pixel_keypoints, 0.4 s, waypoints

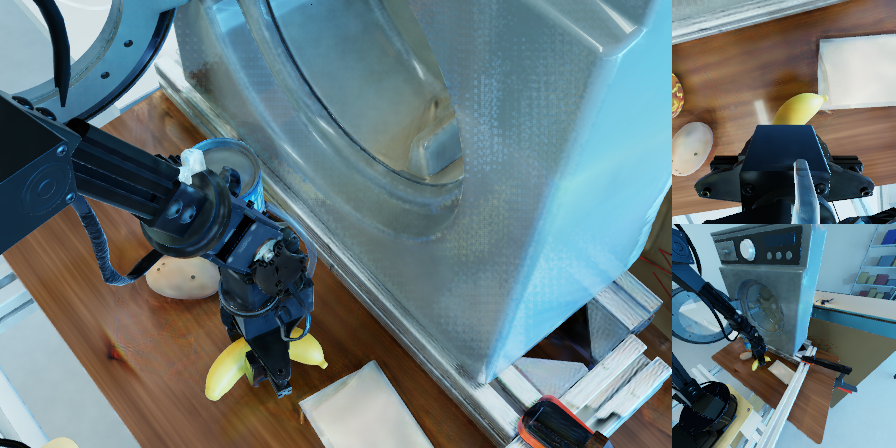R -59 92 672, -3 52 85, 45 77 -46, 21. Camera 660, 0 -54 -84

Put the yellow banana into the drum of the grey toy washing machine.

R383402379423471410420513429
